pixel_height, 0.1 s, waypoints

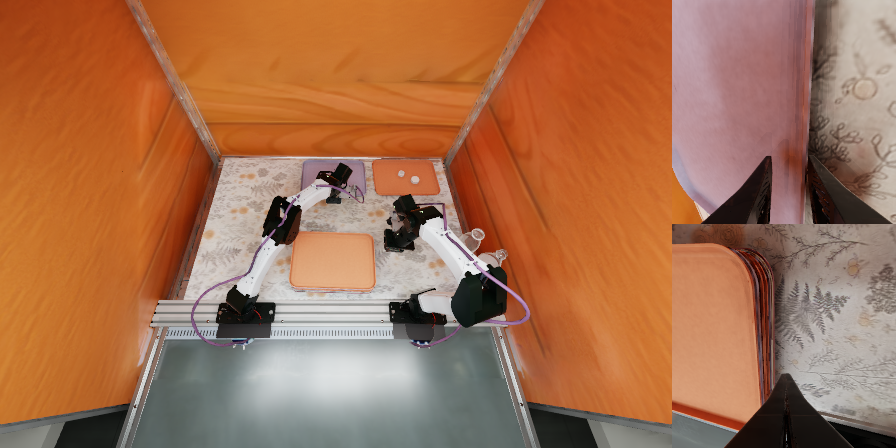R 199 823 376, -28 96 3, 96 28 1, 0. L 6 925 698, 1 86 52, -1 52 -86, 22. Camera 944, 1 86 50, 100 -2 0

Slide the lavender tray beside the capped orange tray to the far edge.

R388249121501500499500 L333192019506498501501
